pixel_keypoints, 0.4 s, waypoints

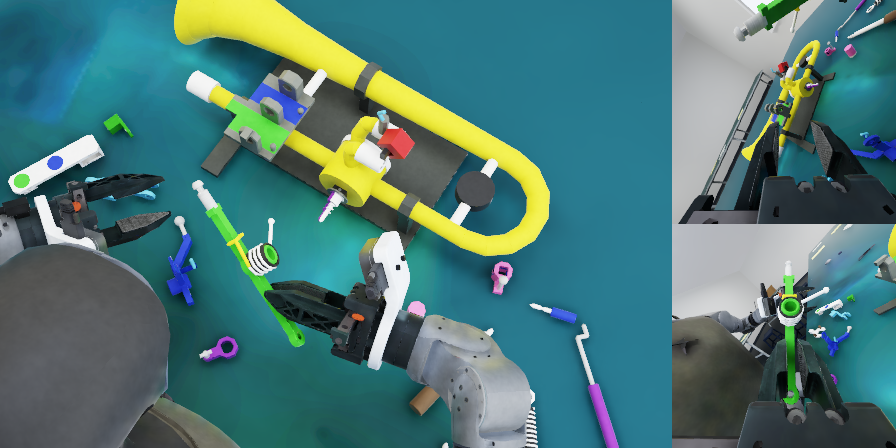R -52 64 784, -93 -33 17, 28 -36 89, 10. L -174 -21 848, 89 -29 36, 7 86 51, 34. Camera 949, 0 -36 -93

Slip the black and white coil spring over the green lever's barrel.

R567674500439612506447598495 L201515527328484509319441492
